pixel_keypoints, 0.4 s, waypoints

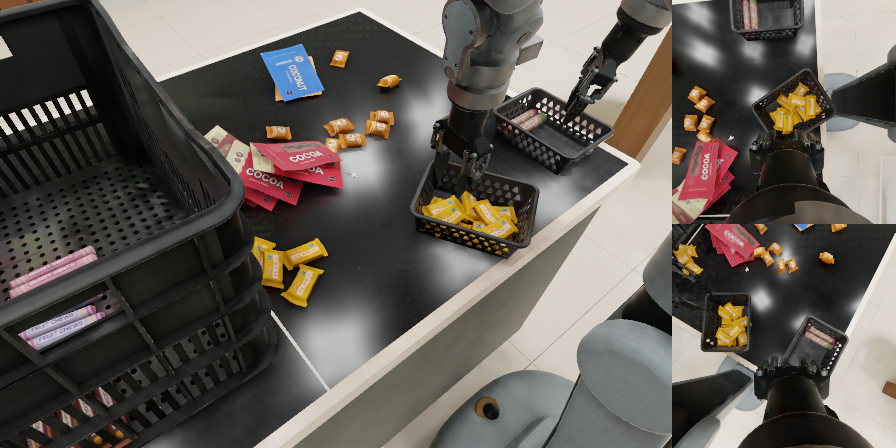R 417 -200 811, -19 58 80, 39 -70 60, 44. L 187 -65 736, 3 60 80, 56 66 -51, 45. Camera 626, 0 -65 -76

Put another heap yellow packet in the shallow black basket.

R774249500728351498731320502 L527384518531486511510444516
